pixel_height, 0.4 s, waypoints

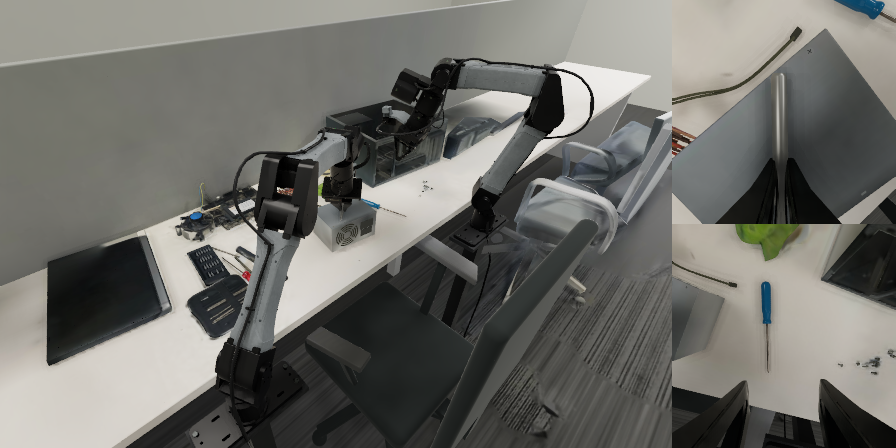R 195 445 915, -28 95 17, 54 1 84, 49. L 18 547 786, 3 94 33, 99 0 -11, 9. Camera 647, 0 61 79, 100 0 0

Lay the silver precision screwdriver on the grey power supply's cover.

R403153201500500500501 L343206102500500500533
